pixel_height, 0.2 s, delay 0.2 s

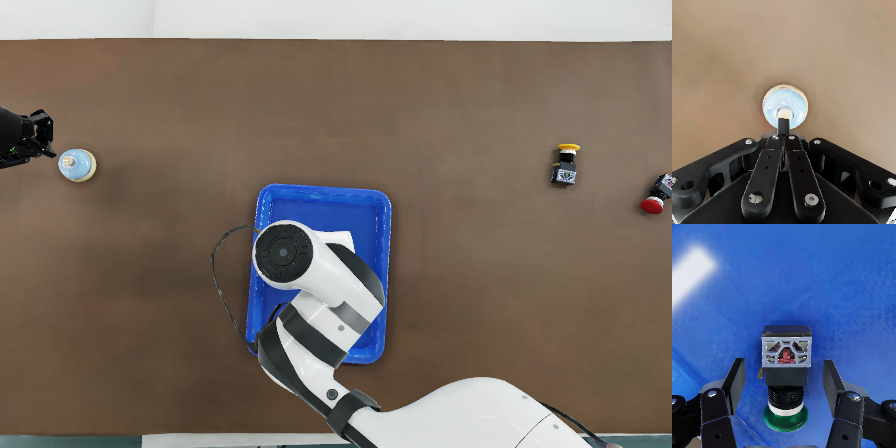R -50 839 19, 0 100 1, 81 0 -59, 63. L -514 771 219, 0 100 -1, 72 1 69, 1. Camera 866, 1 99 11, 100 -1 0

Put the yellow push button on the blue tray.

R305263063499500500523 L048152094500500500499
